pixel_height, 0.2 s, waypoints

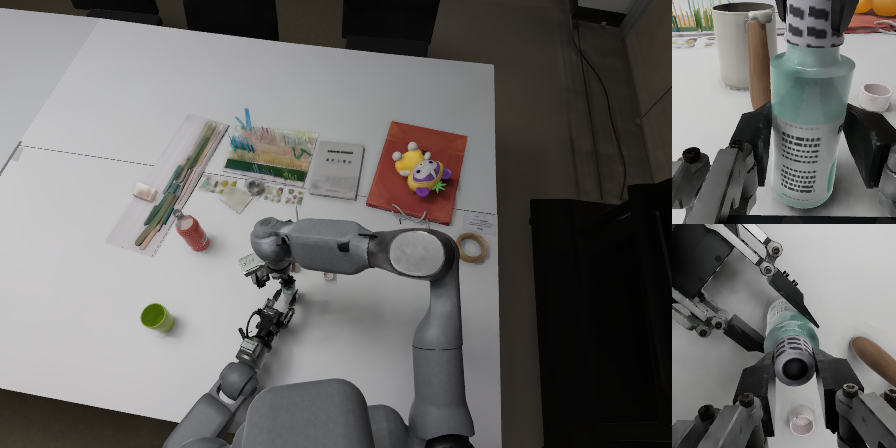R -163 1121 388, -1 100 0, -46 0 89, 26. L -161 1181 391, 38 18 91, 92 0 -38, 41. Camera 1238, -2 89 46, 100 2 0

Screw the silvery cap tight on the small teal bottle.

R287284117500499500490 L290290057500500500487
